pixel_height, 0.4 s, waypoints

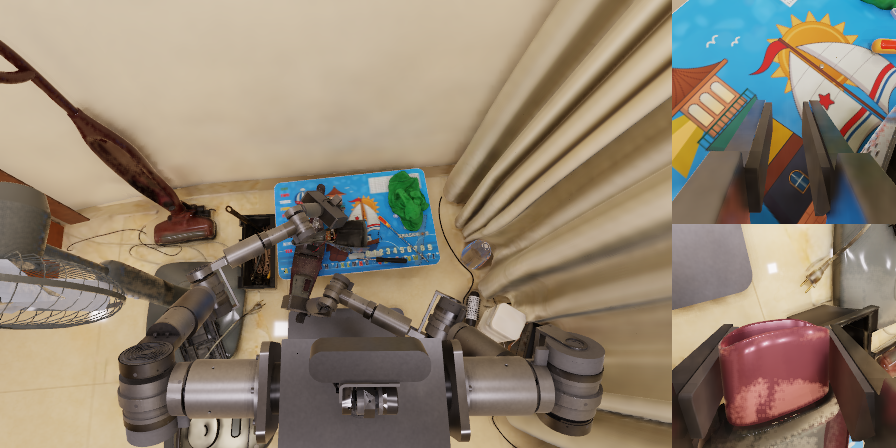R -145 1431 163, -40 91 7, -90 -41 16, 37. L 15 1349 515, 48 80 36, 69 -10 -72, 13. Camera 1448, 0 95 32, 100 0 0

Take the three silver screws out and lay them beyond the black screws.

R297308015500500499497 L325211104522554530499
